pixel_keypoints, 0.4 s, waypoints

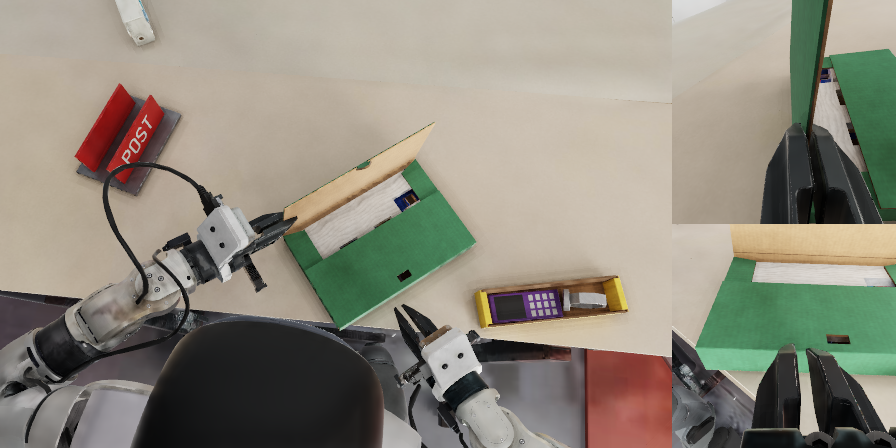R 87 115 612, -50 -63 59, 83 -54 12, 7. L -61 -6 604, 80 -43 41, 52 85 -12, 2. Camera 684, 0 -29 -96

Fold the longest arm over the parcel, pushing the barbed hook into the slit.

R642720478564619474582593464 L365559501455502502448483501
